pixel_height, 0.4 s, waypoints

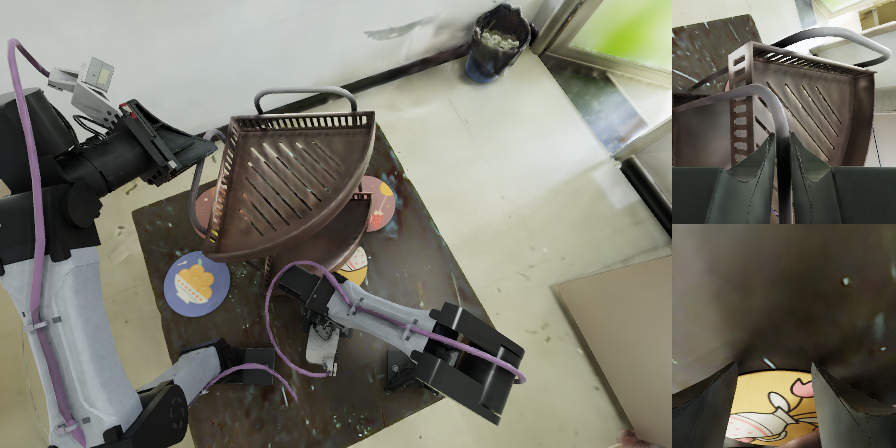R -7 824 85, -3 100 -9, -99 -2 13, 55. L -193 443 269, 52 41 75, 68 -73 -7, 10. Camera 838, 0 95 32, 100 0 0

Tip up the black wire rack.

R332307050501499497493 L212146395498500506490
